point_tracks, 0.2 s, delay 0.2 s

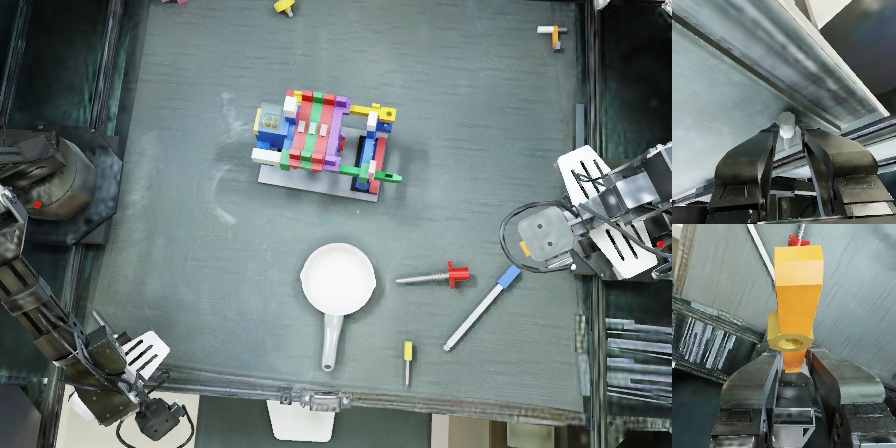R 292 10 786, -11 27 96, -40 -89 20, 18. L -345 196 993, -30 -11 95, -74 65 -16, 13. Camera 1031, 0 -23 -97
0: (620.5, 202.9, 0.671)
1: (575.4, 245.1, 0.782)
2: (561.0, 218.2, 0.789)
10: (116.5, 372.7, 0.879)
11: (110.7, 354.5, 0.991)
12: (127.5, 340.2, 0.996)

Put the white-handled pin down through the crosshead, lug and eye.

0: (606.4, 204.9, 0.672)
1: (573.3, 248.4, 0.781)
2: (564.6, 234.8, 0.787)
10: (107.2, 373.7, 0.839)
11: (105.6, 351.6, 0.951)
12: (116.2, 342.7, 0.954)
